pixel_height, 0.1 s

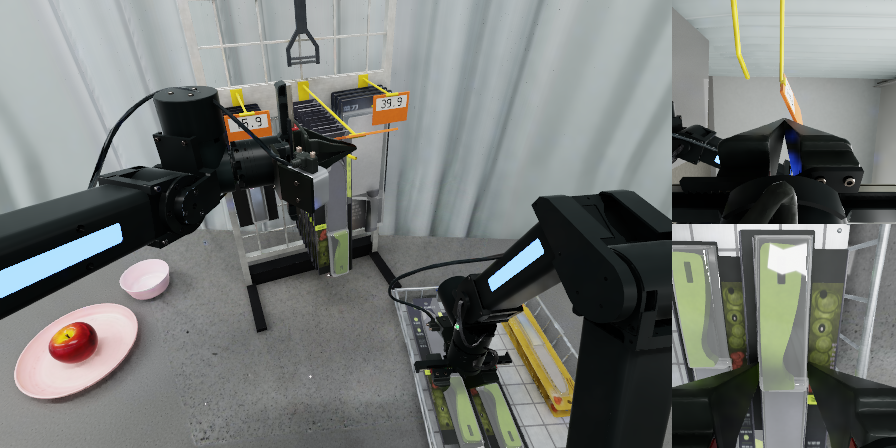R 218 648 340, 0 100 -1, -100 0 -6, 42. L 12 193 417, 93 2 36, 1 -100 2, 0. Camera 709, -1 60 80, 100 1 0

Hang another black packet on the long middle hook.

R456363133514497501458 L347148517
